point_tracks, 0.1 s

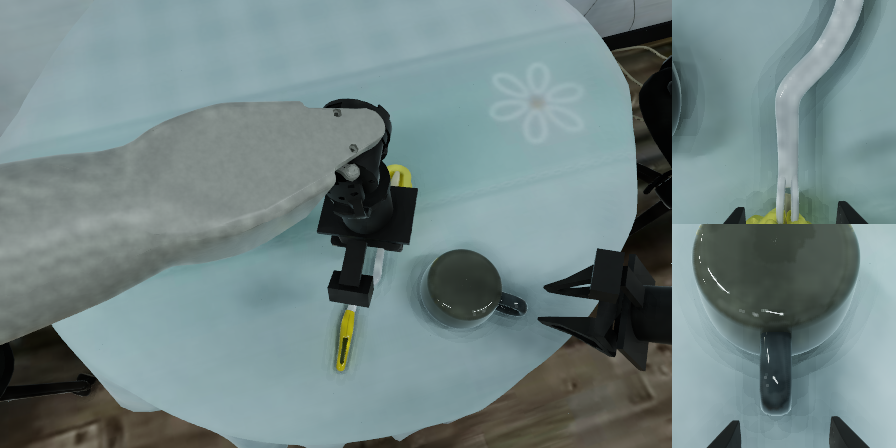R 259 97 517, -63 6 78, 36 -86 35, 37. L 52 20 556, 19 40 90, -96 -12 26, 36. Camera 588, -1 -39 -92
0: (677.2, 316.0, 0.424)
1: (548.4, 328.2, 0.507)
2: (557.0, 283.4, 0.527)
10: (363.3, 197.6, 0.448)
11: (354.8, 237.2, 0.563)
12: (398.0, 242.6, 0.548)

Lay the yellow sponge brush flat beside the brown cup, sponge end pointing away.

0: (742.8, 326.6, 0.391)
1: (594.3, 339.8, 0.474)
2: (601.2, 291.1, 0.495)
10: (334.1, 177.8, 0.420)
11: (330.9, 223.2, 0.535)
12: (377.1, 226.1, 0.521)
